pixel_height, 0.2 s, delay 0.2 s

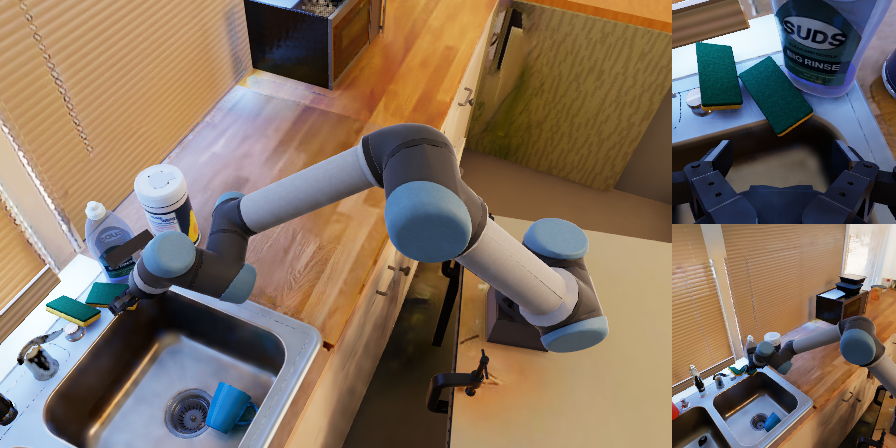R -411 929 613, -49 83 26, 61 10 79, 85. Camera 1268, 0 75 66, 100 0 0

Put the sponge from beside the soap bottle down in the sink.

R134289345517484503501
